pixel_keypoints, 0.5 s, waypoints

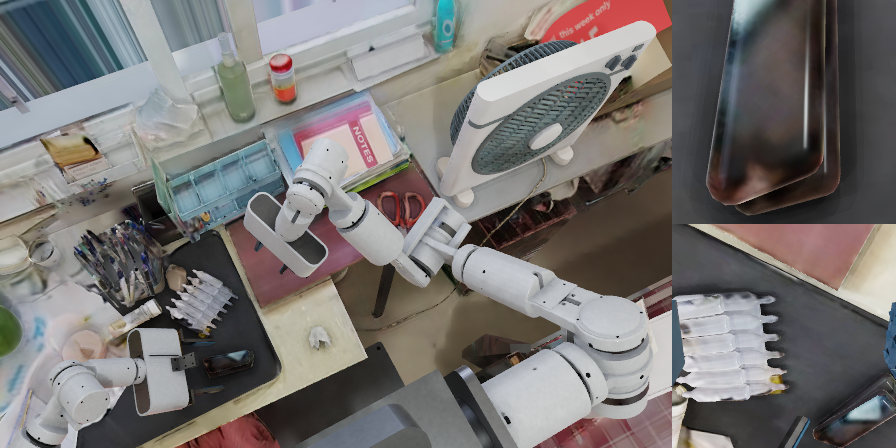R -130 67 1057, -27 33 91, 74 67 -2, 58. L -268 306 1134, 59 15 79, 28 88 -38, 93. Camera 1217, 0 -40 -92

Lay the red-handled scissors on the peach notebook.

R448523503424531503451567503 L330714487382750486371668489
